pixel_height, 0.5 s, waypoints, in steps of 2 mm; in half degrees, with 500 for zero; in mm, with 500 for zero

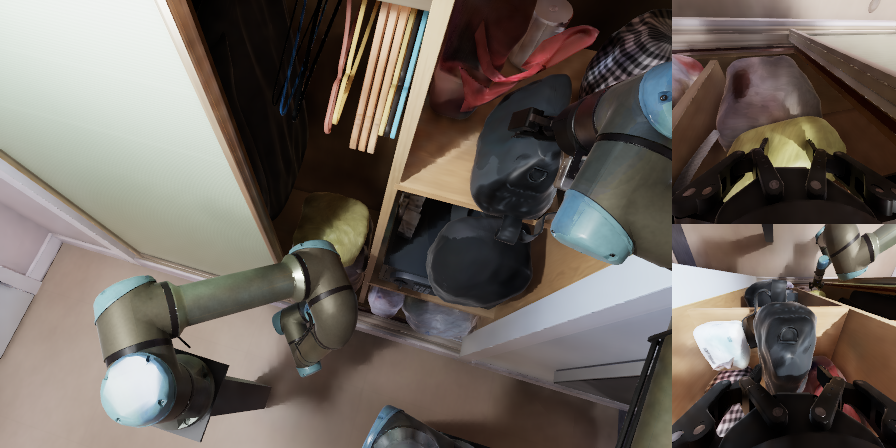R 333 580 381, 6 89 45, -96 -8 28, 87. L -53 1538 463, 1 71 71, -93 -25 27, 62. Camera 2010, 0 93 38, 100 0 0

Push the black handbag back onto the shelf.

R538196714519501486491 L322264236500500500499
